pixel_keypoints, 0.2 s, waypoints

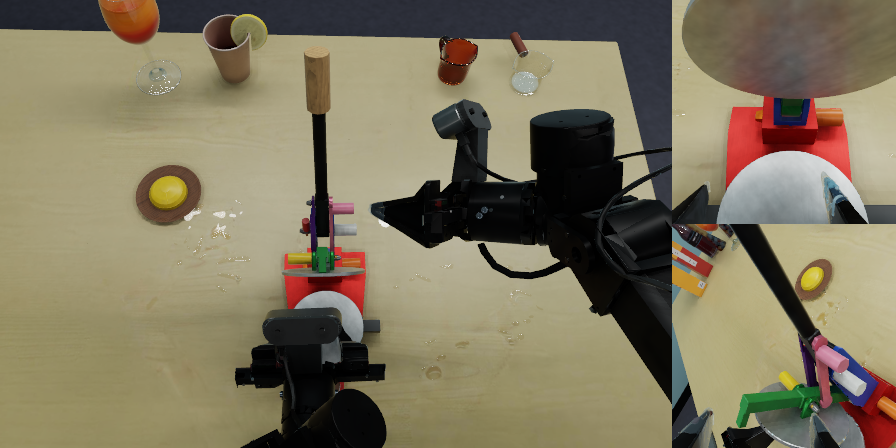R 57 -15 568, -87 -5 49, 49 -10 86, 45. L -29 123 682, 0 -63 78, 100 -4 -3, 58. Camera 746, 0 -42 -91

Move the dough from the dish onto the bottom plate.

R670442516538445471555427486 L488783532519655527462656526
